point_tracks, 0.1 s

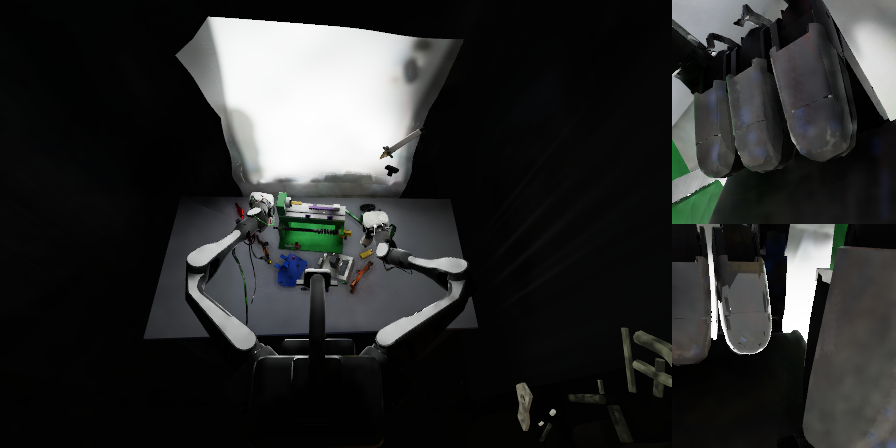R 112 45 1409, -66 28 70, -10 89 -45, 30, tips 39 103 69, 43 46 74, 26 76 4, 40 74 -8, 53 73 -26. L -280 -13 1438, 44 49 76, -16 -78 60, 0, tips 37 -85 66, 35 -58 67, 20 -73 12, 33 -72 -2, 47 -71 -16. Camera 1301, 2 -51 -86
0: (386.9, 227.1, 1.325)
1: (364.5, 229.7, 1.421)
2: (363.7, 241.1, 1.398)
3: (0.039, 0.103, 0.069)
4: (0.043, 0.046, 0.074)
5: (0.026, 0.076, 0.004)
6: (0.040, 0.074, -0.008)
7: (0.053, 0.073, -0.026)
10: (248.6, 205.2, 1.348)
11: (266.9, 218.9, 1.444)
12: (267.2, 222.7, 1.432)
13: (0.037, -0.085, 0.066)
14: (0.035, -0.058, 0.067)
15: (0.020, -0.073, 0.012)
16: (0.033, -0.072, -0.002)
17: (0.047, -0.071, -0.016)

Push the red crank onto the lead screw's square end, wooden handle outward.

0: (387.0, 227.1, 1.325)
1: (364.6, 229.1, 1.422)
2: (363.7, 241.6, 1.397)
3: (0.039, 0.102, 0.069)
4: (0.043, 0.047, 0.074)
10: (247.2, 209.0, 1.366)
11: (265.2, 222.5, 1.463)
12: (265.4, 226.3, 1.451)
